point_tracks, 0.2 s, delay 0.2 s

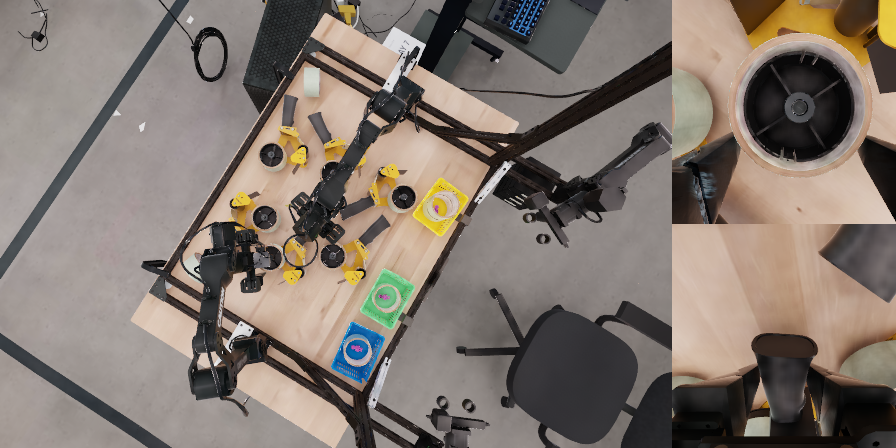R -71 5 1054, -23 31 92, 73 68 -5, 41. L -229 107 1024, 32 1 95, 12 99 -5, 78. Camera 1090, 0 -8 -100
0: (320.8, 212.4, 0.944)
1: (306.7, 219.0, 1.056)
2: (320.6, 232.1, 1.053)
10: (238.5, 262.6, 0.910)
11: (263.3, 274.7, 1.022)
12: (260.0, 243.0, 1.027)

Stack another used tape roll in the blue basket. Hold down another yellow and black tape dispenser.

0: (320.7, 212.4, 0.944)
1: (311.3, 223.4, 1.055)
2: (315.9, 227.7, 1.054)
10: (231.8, 264.8, 0.849)
11: (258.1, 270.5, 0.961)
12: (256.1, 250.6, 0.964)
